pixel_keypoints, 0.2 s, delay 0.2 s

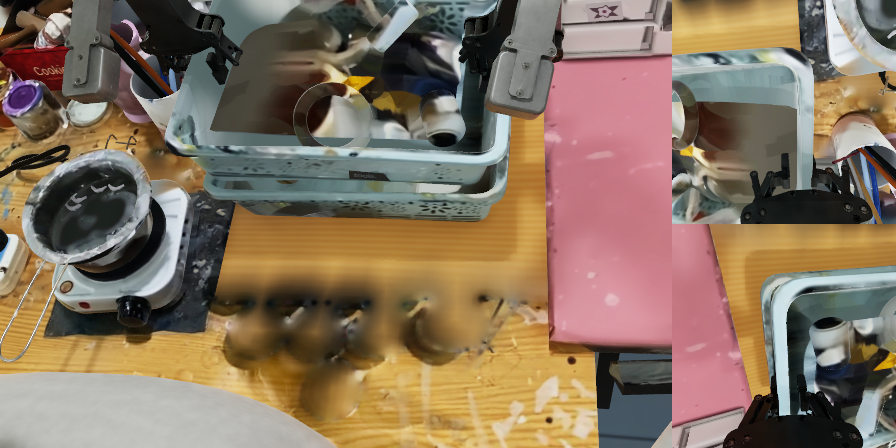R 157 -140 748, -4 49 87, -99 -16 5, 19. L -136 -162 825, 36 52 78, -92 4 39, 19. Camera 688, -23 -52 -82

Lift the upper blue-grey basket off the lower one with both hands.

R695146501673286501652281500 L312148499365275495382271504
